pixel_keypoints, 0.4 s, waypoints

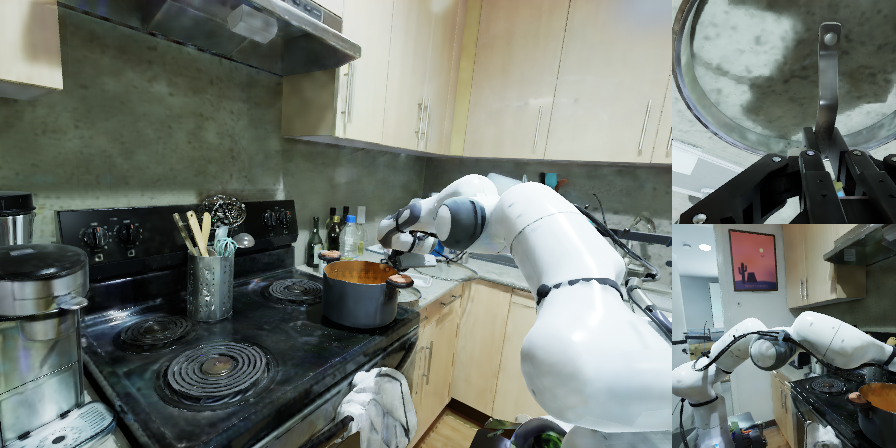R 210 199 1262, -19 78 59, -95 -1 -30, 14. Camera 426, 6 -98 -17

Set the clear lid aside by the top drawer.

R565544501561578502549579498
